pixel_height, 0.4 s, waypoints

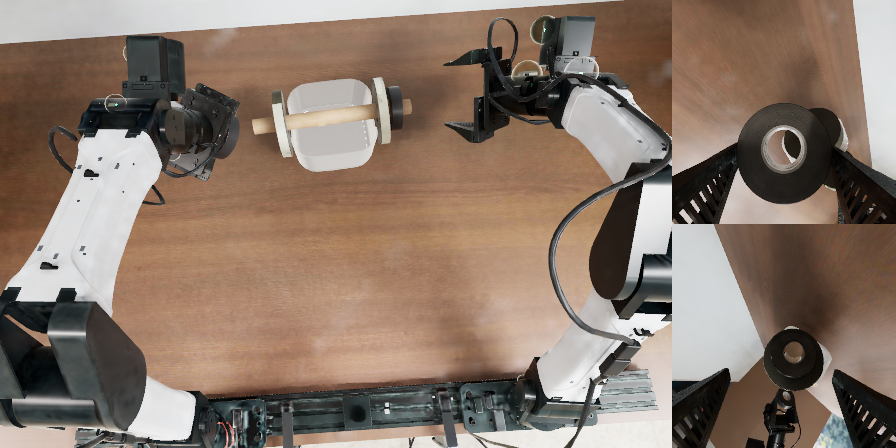R 183 664 445, -69 59 41, 9 64 -77, 92. L -190 633 356, 13 88 45, 44 -46 77, 76. Camera 791, -1 95 31, 100 1 0

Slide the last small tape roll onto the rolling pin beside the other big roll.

R451095127500500500501 L212119135501493474458
